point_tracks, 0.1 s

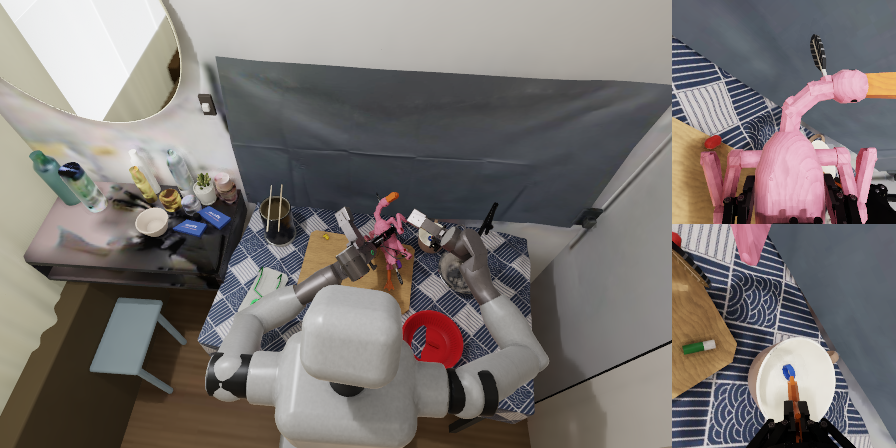R 338 46 1352, -1 -2 100, 59 -80 -1, 4. L 159 34 1299, 46 -30 83, 67 -49 -55, 62. Camera 1243, 0 -56 -83
0: (445.7, 239.7, 1.232)
1: (433.4, 240.3, 1.352)
2: (437.6, 234.6, 1.352)
10: (370.4, 247.3, 1.199)
11: (394.2, 228.3, 1.277)
12: (375.6, 240.3, 1.322)

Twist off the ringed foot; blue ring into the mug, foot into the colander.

0: (446.7, 240.2, 1.224)
1: (434.3, 240.3, 1.344)
2: (437.6, 235.4, 1.344)
10: (370.4, 247.3, 1.199)
11: (389.4, 231.4, 1.288)
12: (380.1, 237.4, 1.311)
